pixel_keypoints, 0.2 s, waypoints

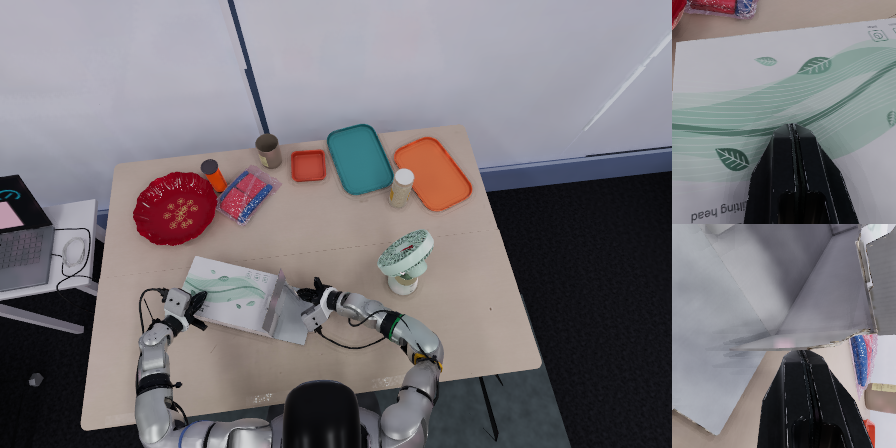R -95 184 1032, -82 -8 56, -30 -77 -56, 0. L -342 183 997, 39 -50 77, 90 38 -21, 0. Camera 1076, -1 -41 -91

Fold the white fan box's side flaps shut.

R502616500466606500464599500 L337654509373609509366604509
